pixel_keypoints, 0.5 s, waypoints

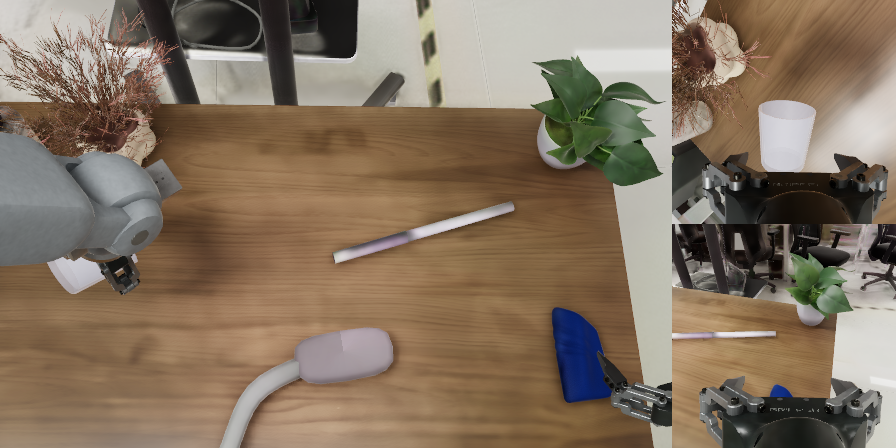R 365 143 846, -22 -50 84, 97 -22 12, 102. L -324 35 939, -35 18 92, 57 82 6, 102. Camera 996, 0 -39 -92

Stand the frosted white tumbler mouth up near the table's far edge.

L260528600275601584230497587
